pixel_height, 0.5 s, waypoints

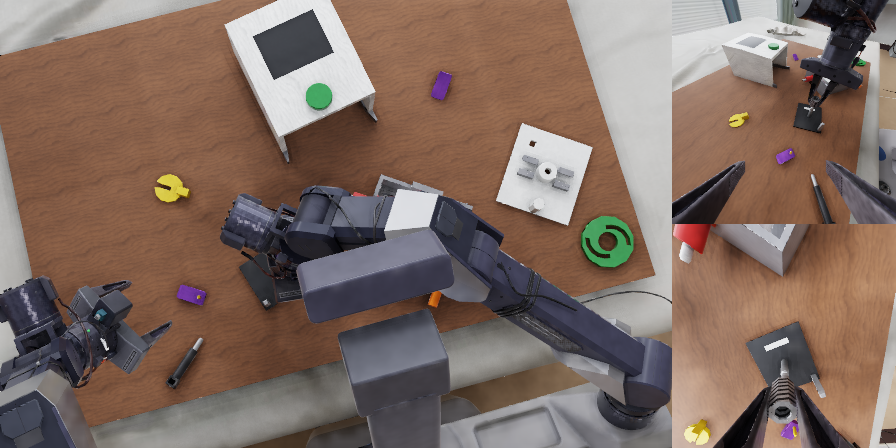R -87 1239 126, -23 97 -4, 18 0 -98, 20. L -262 1152 59, 46 79 41, 73 -7 -68, 77. Camera 1342, 0 99 15, 100 0 0

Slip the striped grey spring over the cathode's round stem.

R277268098500500499480 L145308190500500500501
